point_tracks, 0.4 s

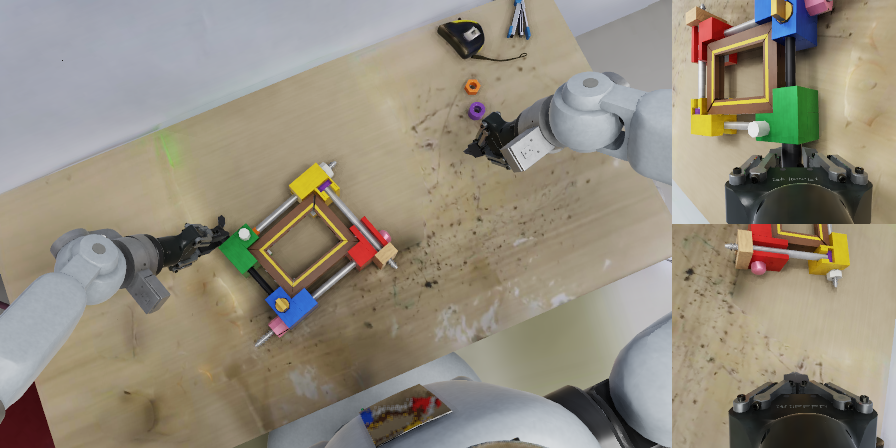R 224 -124 1155, -36 6 93, -55 -82 -17, 0. L -206 27 1217, 50 -13 85, -60 65 45, 25. Camera 1239, 0 -22 -98
0: (509.7, 138.9, 1.043)
1: (470.3, 156.0, 1.157)
2: (464.2, 146.3, 1.153)
10: (174.1, 249.9, 1.114)
11: (214.9, 247.1, 1.227)
12: (228.0, 231.1, 1.207)

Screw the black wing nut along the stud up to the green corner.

0: (509.7, 138.9, 1.043)
1: (470.3, 156.0, 1.157)
2: (464.2, 146.2, 1.153)
10: (162.7, 263.9, 1.137)
11: (214.2, 246.9, 1.234)
12: (221.5, 234.8, 1.208)
